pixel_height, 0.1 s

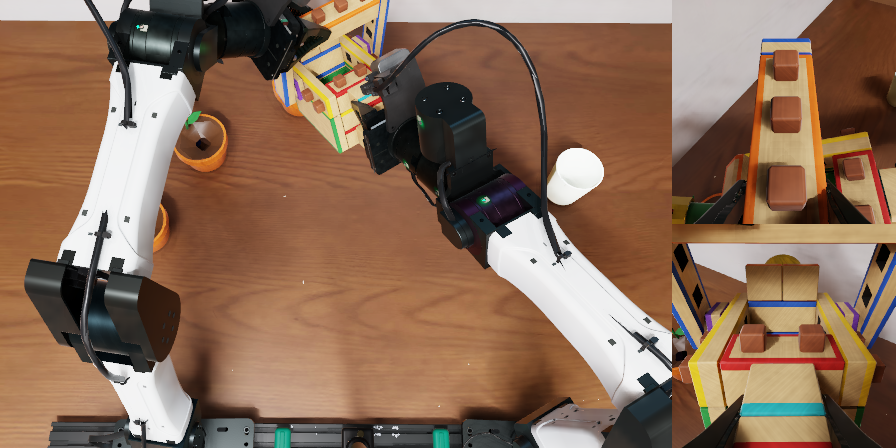R 43 627 392, -48 41 77, 85 0 53, 32. L -26 565 462, 73 51 46, 53 1 -85, 31. Camera 901, 0 94 34, 100 0 0

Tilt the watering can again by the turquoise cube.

R370094292504500503499 L317028336498501499469
